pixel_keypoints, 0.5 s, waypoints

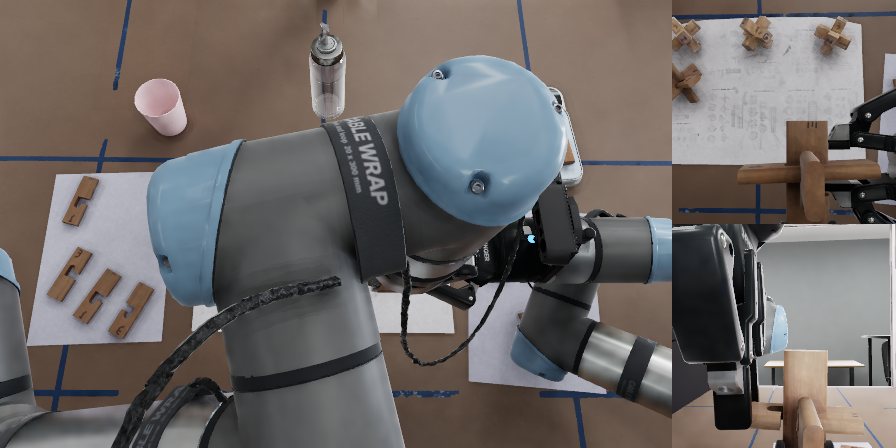R 64 30 572, -100 1 0, -1 -93 37, 28. L 56 58 522, -3 31 95, 100 2 3, 28. Camera 809, 1 -34 -94

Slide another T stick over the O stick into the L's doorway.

R659538499556551505555525487 L572520508562569506543568507
